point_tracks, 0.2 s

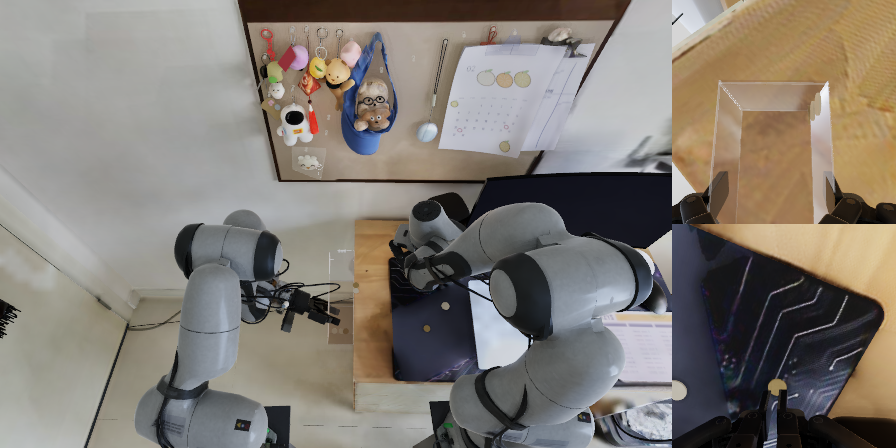R 284 145 1231, 18 51 84, -36 -76 54, 10. L 10 309 1281, 92 38 6, 0 -16 99, 81. Camera 1159, -3 -56 -83
0: (425.9, 252.8, 1.130)
1: (427.6, 273.6, 1.223)
2: (423.1, 265.8, 1.239)
10: (305.4, 304.2, 1.273)
11: (338.9, 311.6, 1.331)
12: (339.2, 323.8, 1.231)

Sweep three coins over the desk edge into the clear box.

0: (430.7, 253.4, 1.133)
1: (432.2, 273.6, 1.227)
2: (427.4, 265.9, 1.243)
10: (305.4, 304.3, 1.273)
11: (339.0, 313.9, 1.311)
12: (339.2, 321.4, 1.250)
